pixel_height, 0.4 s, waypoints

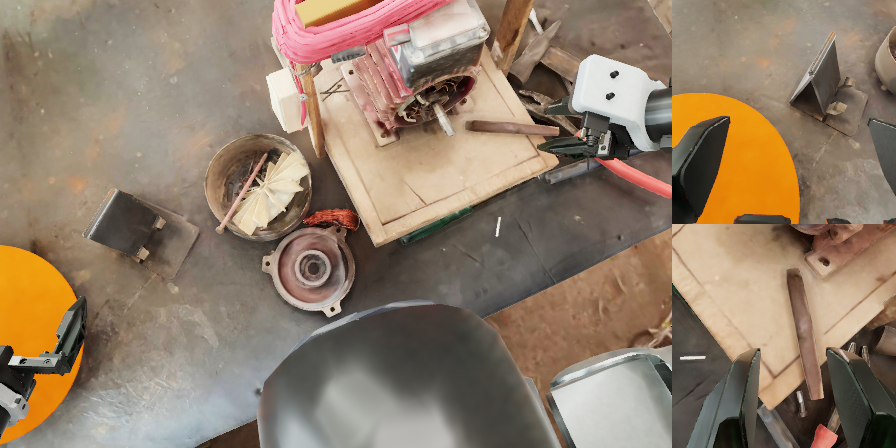R 231 564 211, -61 77 18, 26 -2 97, 35. L -285 529 21, 4 58 81, 100 -4 -2, 82. Camera 670, 0 98 19, 100 0 0

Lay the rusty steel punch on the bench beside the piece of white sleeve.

R538118096498480493499
